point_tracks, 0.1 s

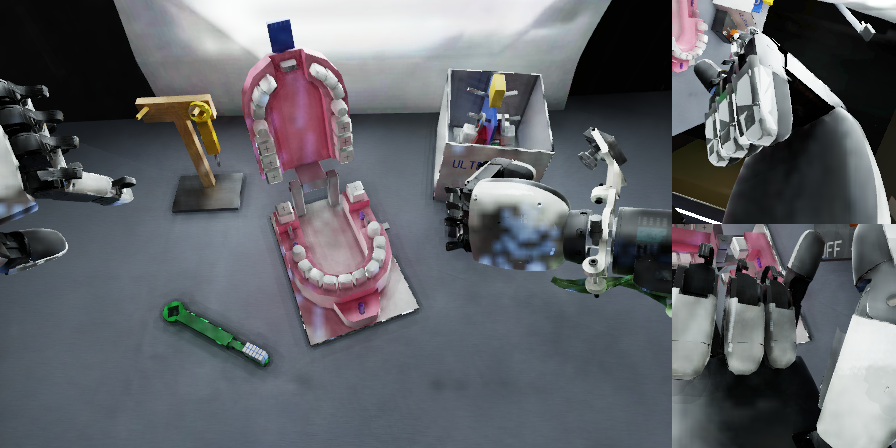R 202 -23 518, 11 12 99, 99 10 -12, 24, tips 39 97 69, 40 48 75, 25 72 4, 39 72 -9, 54 69 -26. L -219 -8 364, 44 53 72, 84 -53 -12, 55, tips 28 -110 72, 31 -32 74, 17 -69 6, 32 -69 -7, 46 -70 -20. Camera 485, -5 -59 -81
0: (533.2, 184.5, 0.400)
1: (480.8, 203.5, 0.521)
2: (517.5, 206.7, 0.515)
3: (0.039, 0.097, 0.069)
4: (0.040, 0.048, 0.075)
5: (0.025, 0.072, 0.004)
6: (0.039, 0.072, -0.009)
7: (0.054, 0.069, -0.026)
10: (-75.0, 115.5, 0.277)
11: (117.1, 192.2, 0.359)
12: (51.2, 237.7, 0.368)
13: (0.028, -0.110, 0.072)
14: (0.031, -0.032, 0.074)
15: (0.017, -0.069, 0.006)
16: (0.032, -0.069, -0.007)
17: (0.046, -0.070, -0.020)

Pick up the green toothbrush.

0: (522.4, 185.8, 0.375)
1: (463.4, 207.1, 0.496)
2: (506.3, 207.1, 0.492)
3: (0.039, 0.096, 0.068)
4: (0.040, 0.049, 0.075)
10: (-74.7, 115.5, 0.277)
11: (119.1, 191.2, 0.359)
12: (49.3, 239.2, 0.368)
13: (0.028, -0.109, 0.072)
